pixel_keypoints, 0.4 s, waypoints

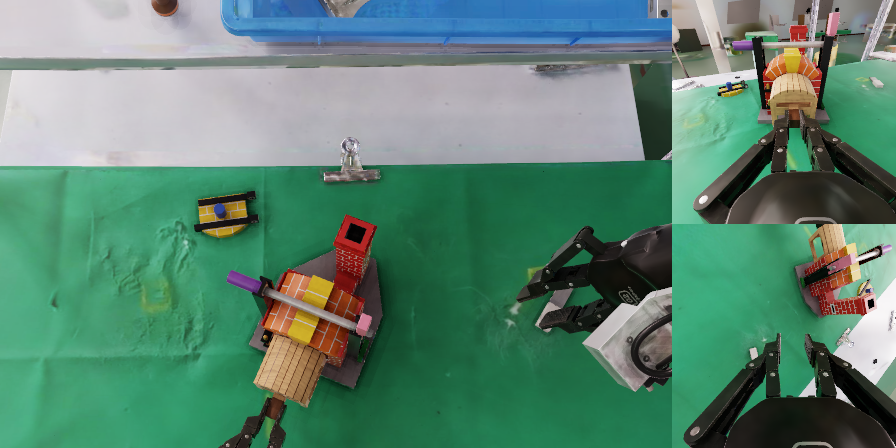R 200 80 706, -46 29 84, -68 -72 -13, 31. L -70 210 801, 37 -80 47, 93 35 -13, 14. Camera 891, 0 -33 -94

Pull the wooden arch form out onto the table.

R802581500721651501685592500 L387904495442800496426789494
